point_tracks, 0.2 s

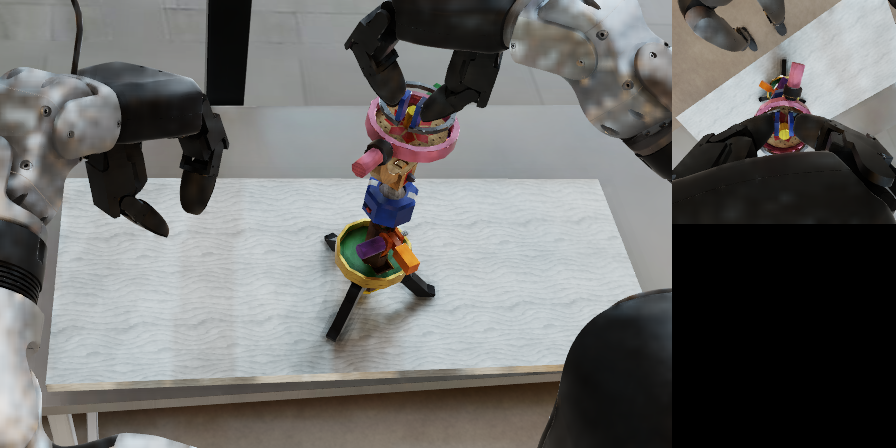R 59 -93 659, -19 68 71, -89 -42 17, 15, tips -19 88 122, -17 111 114, -53 60 56. L -121 -8 646, 6 79 61, 60 -52 61, 22, tips 2 67 127, 1 96 130, 42 40 58. Camera 780, 14 -61 -78
0: (459.0, -40.7, 0.574)
1: (434.5, 110.5, 0.656)
2: (392.7, 92.1, 0.662)
3: (-0.019, 0.088, 0.122)
4: (-0.017, 0.111, 0.114)
5: (-0.053, 0.060, 0.056)
10: (141.1, 67.5, 0.573)
11: (192.4, 199.0, 0.659)
12: (151.9, 227.8, 0.633)
13: (0.002, 0.067, 0.127)
14: (0.001, 0.096, 0.130)
15: (0.042, 0.040, 0.058)

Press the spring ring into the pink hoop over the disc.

0: (458.0, -38.5, 0.577)
1: (425.9, 107.5, 0.661)
2: (402.1, 97.0, 0.665)
10: (141.2, 67.6, 0.573)
11: (195.0, 197.3, 0.660)
12: (149.3, 229.8, 0.632)
